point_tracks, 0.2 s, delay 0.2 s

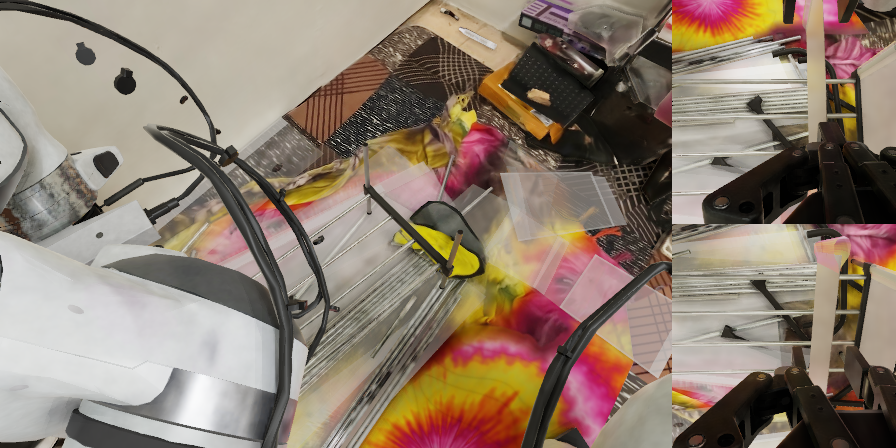R -157 174 461, -1 41 91, -79 56 -26, 35. L -220 119 509, 28 74 61, -80 53 -28, 1. Camera 890, 0 -44 -90
0: (146.1, 375.6, 0.352)
1: (211.8, 369.6, 0.469)
2: (167.2, 402.9, 0.454)
10: (85.8, 253.2, 0.436)
11: (141.8, 329.5, 0.506)
12: (158.3, 318.9, 0.512)

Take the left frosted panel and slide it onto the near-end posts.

0: (147.0, 375.3, 0.350)
1: (212.7, 370.0, 0.466)
2: (167.5, 403.7, 0.452)
10: (94.3, 253.5, 0.442)
11: (151.1, 327.0, 0.514)
12: (166.0, 316.7, 0.519)
